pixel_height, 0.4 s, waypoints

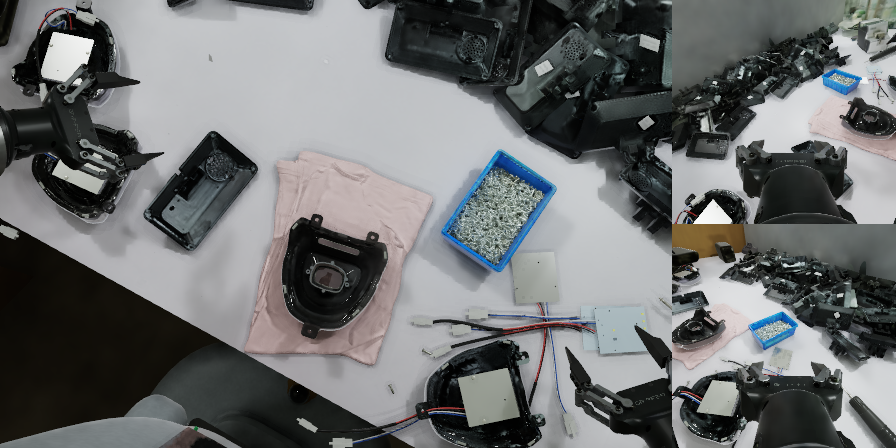R 314 814 38, -20 65 73, 96 -3 29, 84. L -226 778 301, 69 63 35, 33 17 -93, 90. Camera 950, 0 98 21, 100 0 0

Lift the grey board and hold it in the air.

R604290116494451492500 L244130187514532515501
